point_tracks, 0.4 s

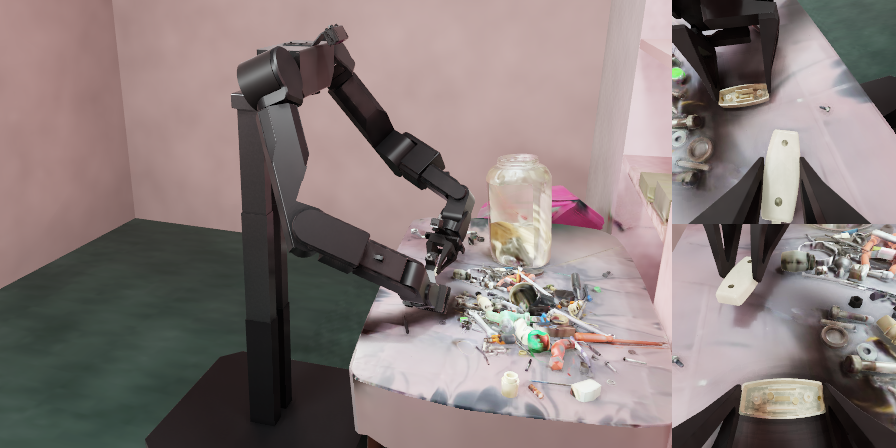R 248 193 1743, 37 23 90, 90 14 -41, 61. L 262 120 1833, -42 83 -37, -82 -17 54, 26. Base. Camera 798, 0 -94 -34
0: (421.1, 293.2, 1.635)
1: (418.2, 296.9, 1.759)
2: (448.6, 302.8, 1.726)
10: (449.7, 231.4, 1.877)
11: (426.1, 267.0, 1.845)
12: (441.6, 270.6, 1.820)
base: (0.000, 0.000, 0.000)

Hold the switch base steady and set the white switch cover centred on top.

0: (420.6, 293.8, 1.635)
1: (418.4, 297.7, 1.759)
2: (447.0, 303.5, 1.728)
10: (451.0, 236.1, 1.854)
11: (429.8, 273.1, 1.817)
12: (444.4, 276.2, 1.797)
